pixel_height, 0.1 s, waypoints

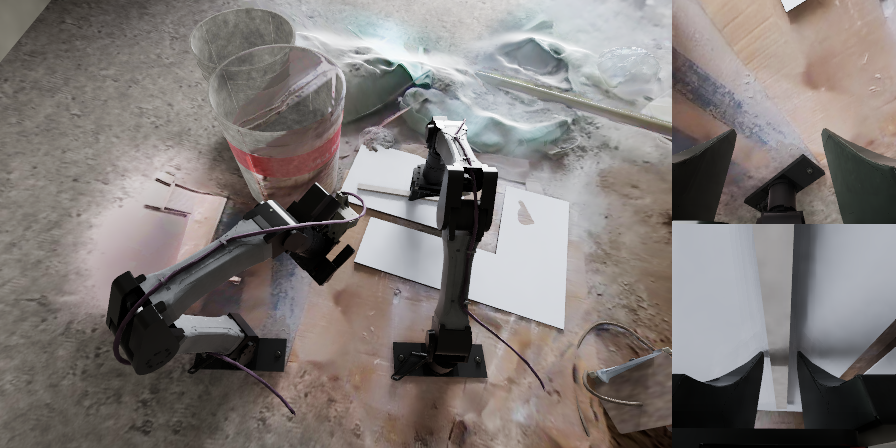R 225 873 645, 1 100 -2, -20 -2 -98, 33. L -50 753 360, 31 91 27, 67 -1 -74, 86. Camera 896, -1 85 53, 100 1 0

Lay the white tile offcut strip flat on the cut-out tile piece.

R416186065499499502519 L316264144500500500501
